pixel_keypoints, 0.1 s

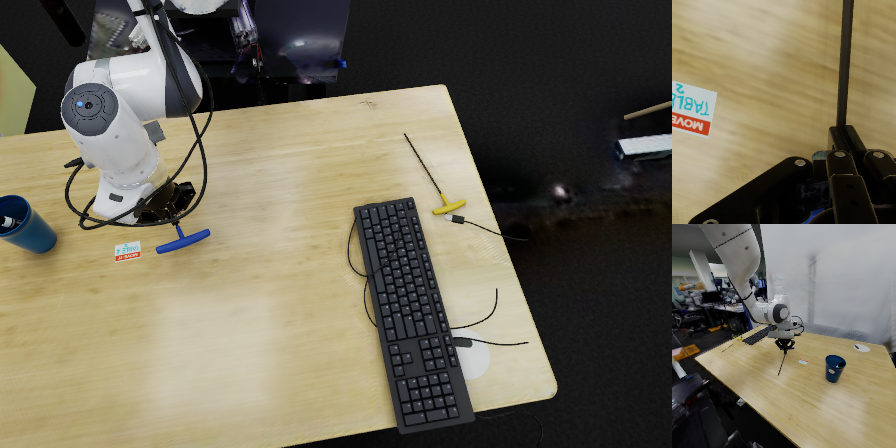R -325 -12 857, -4 39 92, 88 -43 22, 5. Camera 820, 1 -45 -89

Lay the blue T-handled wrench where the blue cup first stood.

R286454470307502473316495472
